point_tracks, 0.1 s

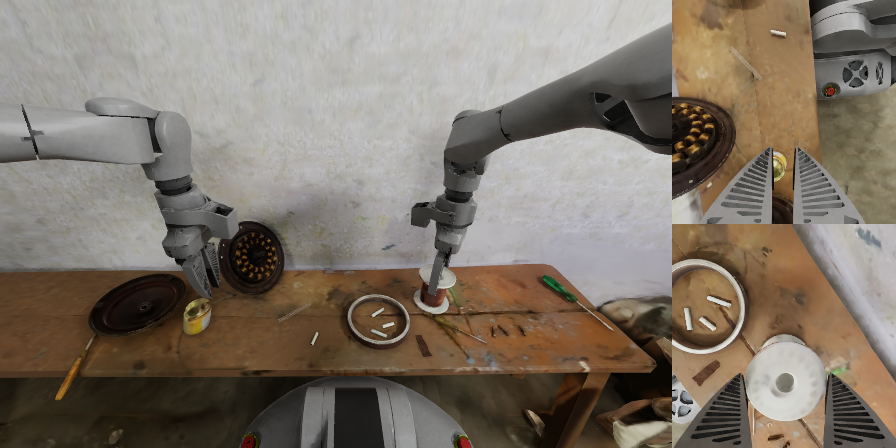R 278 146 733, 2 86 50, 56 -43 71, 104. L -281 142 608, 1 86 51, -12 51 -85, 27. Base. Camera 595, -2 -86 -51
0: (447.0, 240.9, 0.673)
1: (431.8, 291.7, 0.689)
2: (445.0, 265.5, 0.778)
10: (195.6, 243.3, 0.547)
11: (204.9, 295.1, 0.588)
12: (215.7, 280.3, 0.628)
base: (0.000, 0.000, 0.000)

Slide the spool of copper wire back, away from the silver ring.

0: (447.0, 240.0, 0.673)
1: (432.8, 288.7, 0.696)
2: (444.1, 266.3, 0.771)
10: (195.7, 243.3, 0.547)
11: (204.8, 295.3, 0.587)
12: (215.9, 280.1, 0.629)
